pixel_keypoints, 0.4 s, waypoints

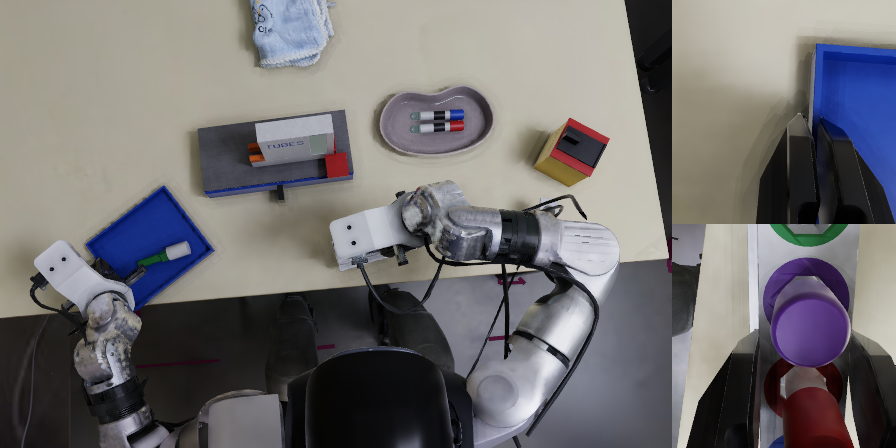R 68 22 847, -32 24 92, -28 -95 15, 30. L -362 60 906, -42 -41 81, 78 -61 9, 3. Camera 921, 0 -15 -99

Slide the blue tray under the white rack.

R581488501547536502541502500 L293623504309546506297550508
